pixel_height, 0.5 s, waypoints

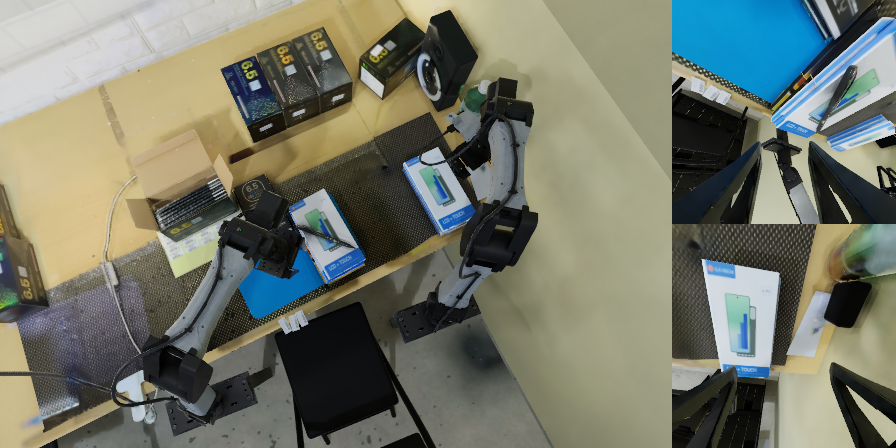R 325 990 411, 1 100 3, 82 -2 58, 98. L -95 989 168, 39 92 -5, 34 -10 93, 49. Camera 1139, -1 97 25, 100 1 0

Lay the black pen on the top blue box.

R472160149500500500501 L295258163505501498501
